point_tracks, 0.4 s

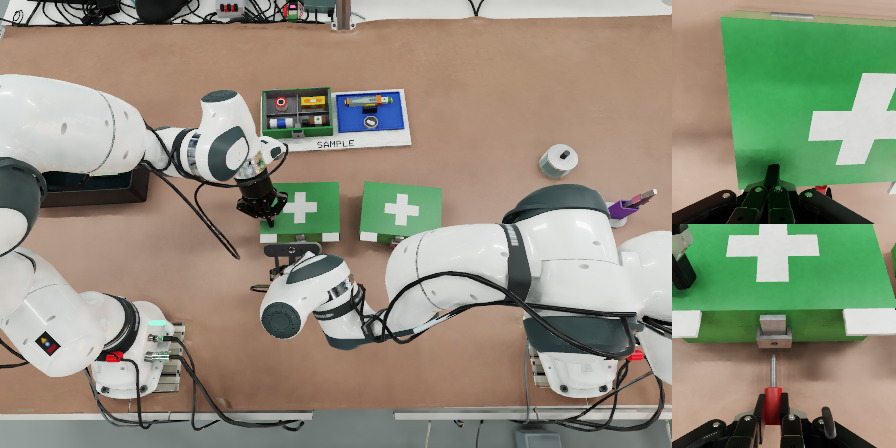R -91 107 1023, 1 -17 99, 100 -2 -1, 16. L -165 -5 1012, 16 67 72, 99 -14 -10, 0. Camera 1034, -1 -35 -94
0: (295.3, 280.4, 0.905)
1: (293.5, 266.1, 1.023)
2: (307.4, 265.7, 1.023)
10: (256.3, 186.9, 0.926)
11: (274.7, 221.5, 1.011)
12: (267.1, 222.5, 1.013)

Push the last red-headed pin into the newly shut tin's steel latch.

0: (295.4, 277.0, 0.909)
1: (296.7, 263.1, 1.027)
2: (304.5, 262.9, 1.027)
10: (255.2, 193.4, 0.936)
11: (273.2, 226.4, 1.023)
12: (265.6, 227.3, 1.026)
